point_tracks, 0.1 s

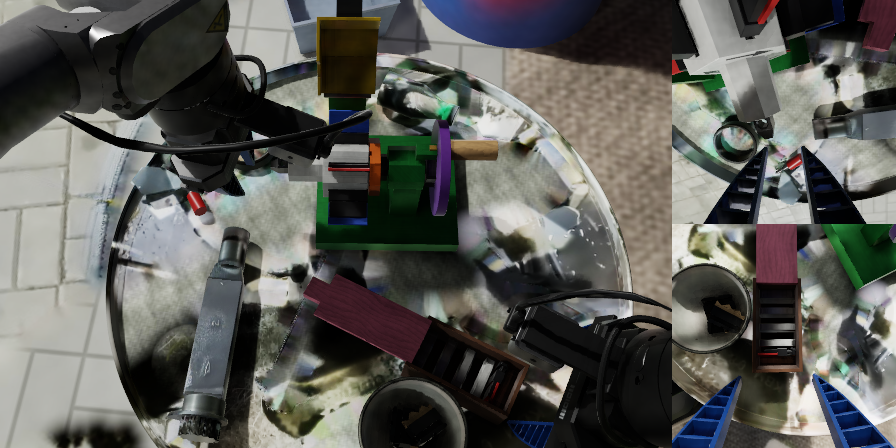R 192 159 715, -36 20 91, 46 -81 36, 72. L -102 -54 796, 14 40 91, -25 90 -36, 33. Camera 797, 0 -41 -91
0: (627.5, 391.0, 0.606)
1: (519.4, 434.7, 0.698)
2: (554.0, 348.8, 0.732)
10: (206.1, 112.6, 0.687)
11: (232.0, 194.7, 0.787)
12: (246.6, 151.1, 0.805)

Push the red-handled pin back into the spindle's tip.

0: (627.6, 391.0, 0.606)
1: (519.4, 434.8, 0.698)
2: (554.3, 348.7, 0.732)
10: (194.4, 129.5, 0.703)
11: (205.7, 202.2, 0.807)
12: (232.3, 164.2, 0.822)
